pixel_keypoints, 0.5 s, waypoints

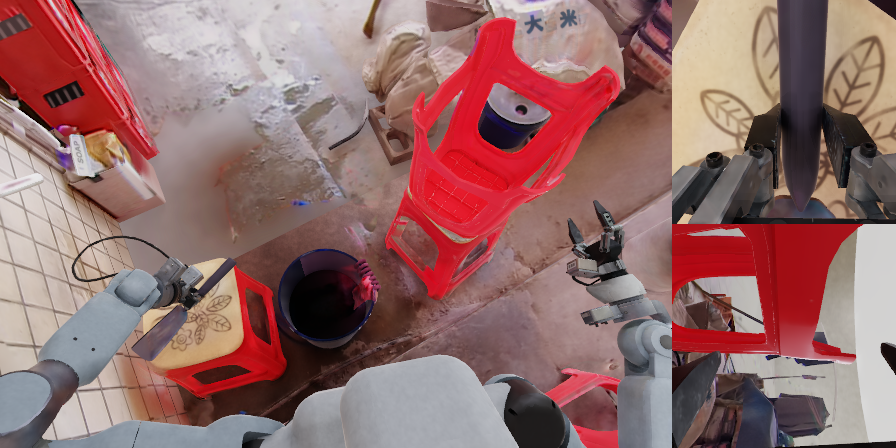R 545 -31 886, -22 -91 35, -2 -36 -93, 101. L -387 199 1133, 14 19 97, 77 59 -23, 24. Camera 1637, 0 -36 -93

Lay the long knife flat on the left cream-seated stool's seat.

R768555500728495503760462496 L347608525371612525366605520
